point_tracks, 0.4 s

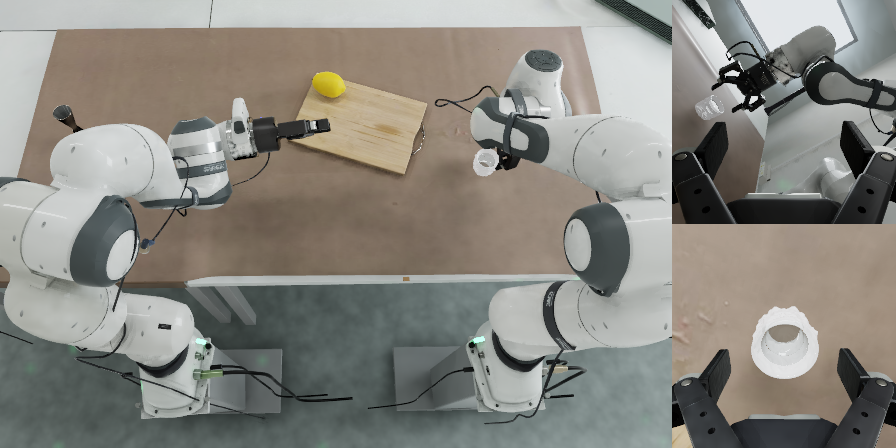R 391 -177 1243, 0 39 92, 34 87 -36, 87. L -15 -215 1067, 99 -15 -4, -2 13 -99, 84. Camera 1148, 1 -39 -92
0: (505.6, 127.3, 1.133)
1: (481.0, 137.3, 1.263)
2: (500.2, 171.7, 1.224)
10: (275.0, 133.6, 1.071)
11: (328.5, 123.6, 1.015)
12: (330.0, 126.8, 1.118)

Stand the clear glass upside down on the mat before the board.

0: (502.2, 134.5, 1.159)
1: (478.3, 143.8, 1.289)
2: (497.1, 177.4, 1.250)
